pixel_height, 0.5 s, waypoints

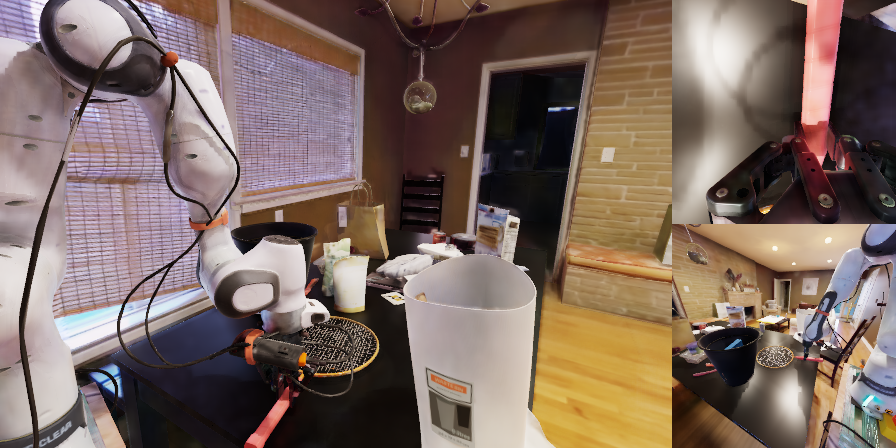R -101 512 615, -1 100 0, -95 0 31, 25. Camera 539, 0 22 98, 100 -1 0

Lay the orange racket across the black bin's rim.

R288368107499506499475
